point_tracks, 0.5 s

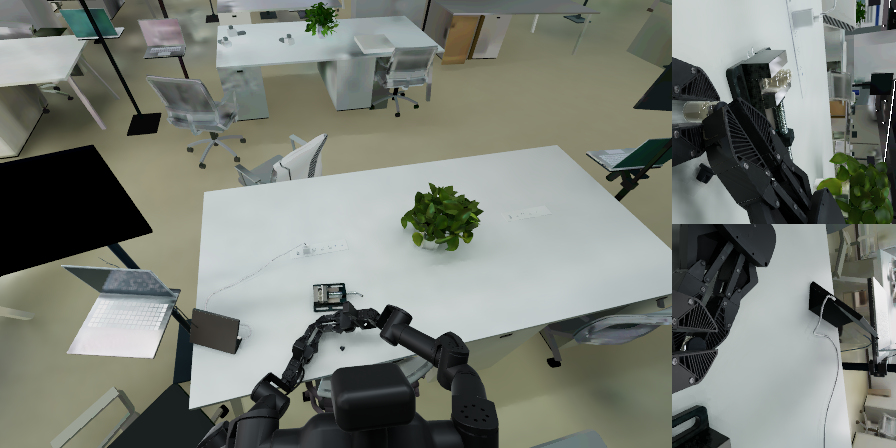R -70 416 1295, -90 23 37, 7 -76 65, 17. L -77 438 1315, 39 -54 74, 91 32 -25, 21. Camera 1301, 2 -65 -76
0: (345.3, 319.7, 1.251)
1: (318.8, 327.4, 1.283)
2: (319.7, 318.8, 1.307)
10: (304.7, 350.5, 1.226)
11: (322.2, 328.6, 1.310)
12: (313.6, 324.7, 1.320)

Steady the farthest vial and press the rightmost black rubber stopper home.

0: (345.4, 319.8, 1.250)
1: (318.7, 329.3, 1.278)
2: (320.0, 317.2, 1.312)
10: (304.8, 350.6, 1.226)
11: (320.2, 327.7, 1.312)
12: (316.0, 325.8, 1.317)
